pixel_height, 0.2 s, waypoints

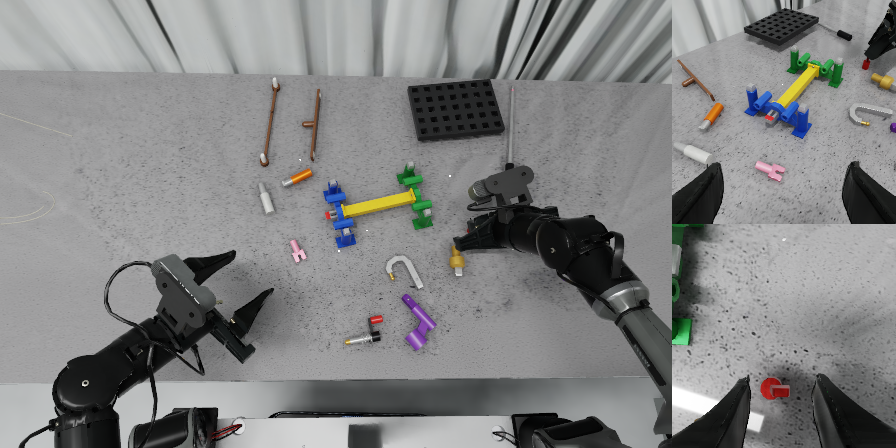R 257 692 280, -16 86 48, 94 -1 33, 33. L -122 580 153, 63 37 68, 72 4 -69, 68. Camera 740, 0 93 37, 100 0 0

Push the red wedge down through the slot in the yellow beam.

R481224036498500501499 L246277161500500500501
